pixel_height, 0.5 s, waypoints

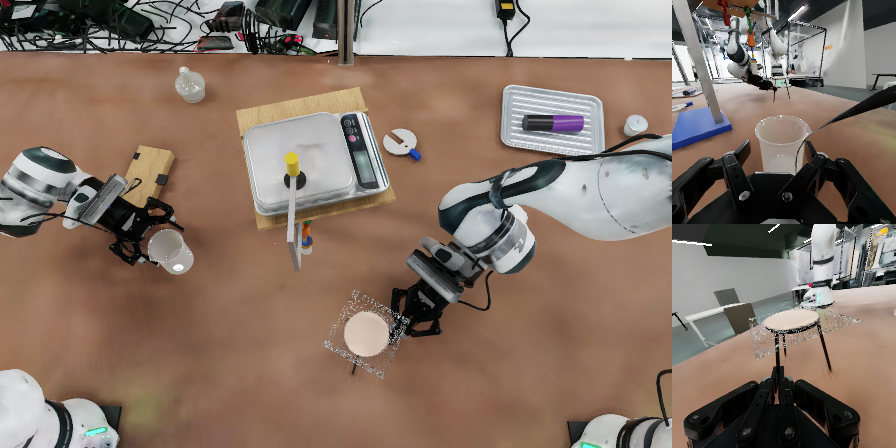R 104 964 190, -66 36 -66, -65 16 74, 6. L -368 961 386, 85 24 -47, -48 0 -87, 87. Camera 1023, -1 91 42, 100 1 0

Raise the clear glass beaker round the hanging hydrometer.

R392338059500500500494 L174253062500499500499
